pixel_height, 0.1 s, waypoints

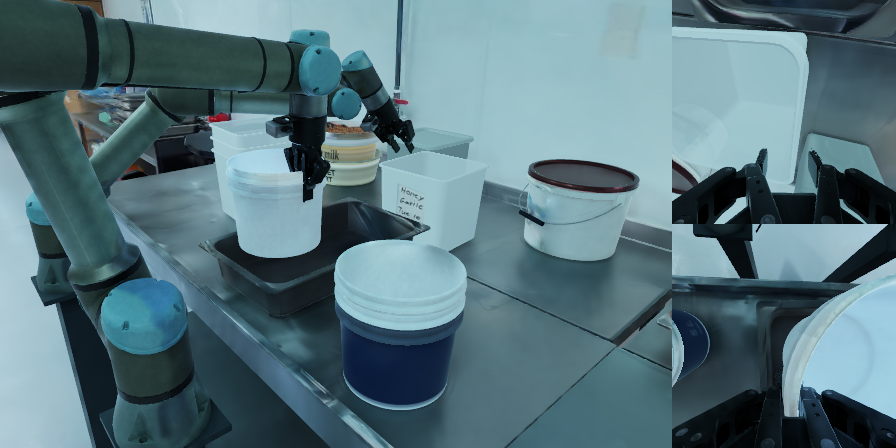R -66 334 984, -6 100 8, -63 -10 77, 15. L 207 349 1452, 51 83 24, -68 21 70, 50. Camera 611, 0 38 92, 100 0 0

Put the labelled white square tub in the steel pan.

R303194272500500501485 L404148261500501500499
